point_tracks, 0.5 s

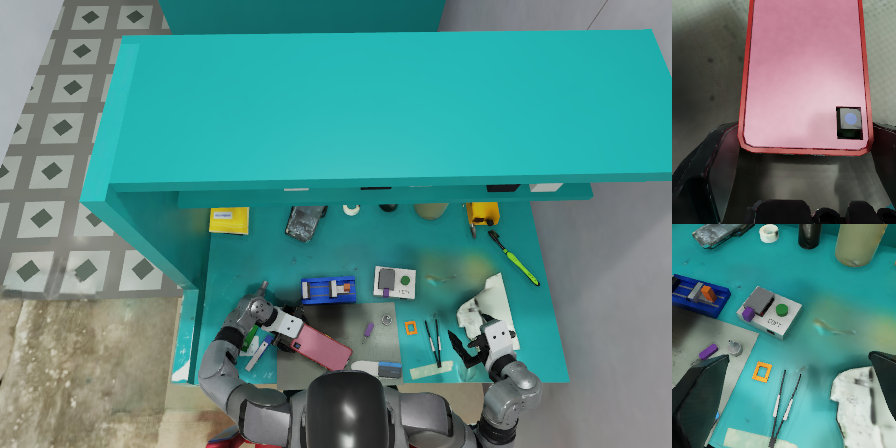R 283 217 946, -35 -46 82, 91 -36 19, 81. L -95 290 1144, 59 58 56, -46 81 -36, 70. Camera 1188, 1 -39 -92
0: (505.9, 366.8, 0.848)
1: (448.0, 335.6, 0.936)
2: (488.8, 316.6, 0.955)
10: (267.9, 315.1, 1.076)
11: (290.6, 352.7, 1.127)
12: (307.7, 321.2, 1.160)

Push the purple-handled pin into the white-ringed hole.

0: (489.9, 343.7, 0.863)
1: (432.8, 338.5, 0.949)
2: (453.0, 309.1, 0.973)
10: (268.2, 315.6, 1.081)
11: (292.3, 350.2, 1.136)
12: (306.4, 324.1, 1.162)
